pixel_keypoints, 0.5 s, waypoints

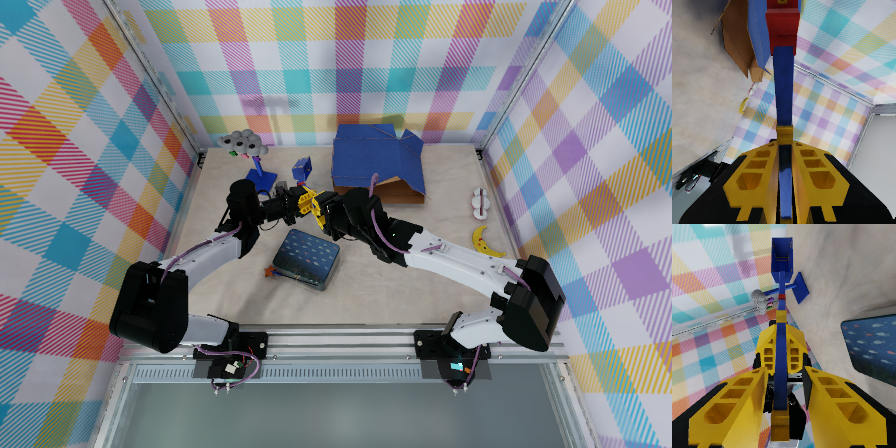R -45 -42 720, -69 -33 64, 12 82 55, 35. L -64 -72 760, 90 -31 29, -11 -83 -55, 11. Camera 850, -2 -51 -86

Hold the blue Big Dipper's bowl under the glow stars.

R515497499480457495483489501 L433480500476456504477465496
